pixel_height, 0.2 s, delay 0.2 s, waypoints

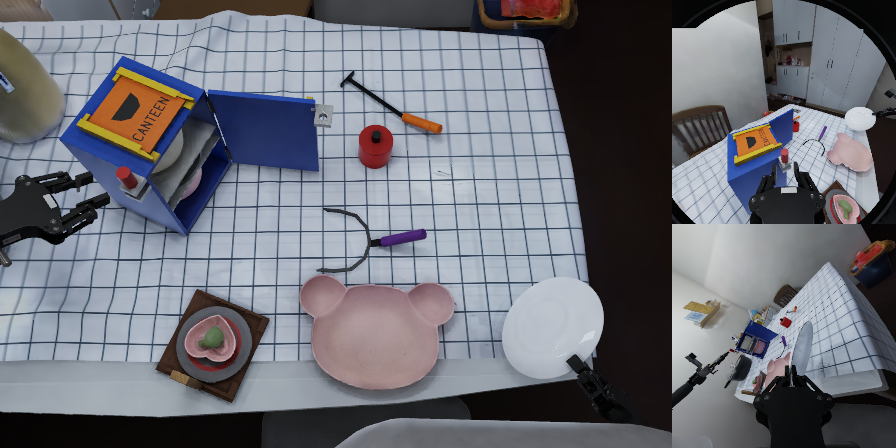R 308 719 95, -51 23 83, 56 82 11, 3. L -300 604 284, 72 37 59, 63 0 -78, 32. Camera 856, 0 93 37, 100 0 0

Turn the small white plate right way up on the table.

R580347140511479454497 L090192251500500500502
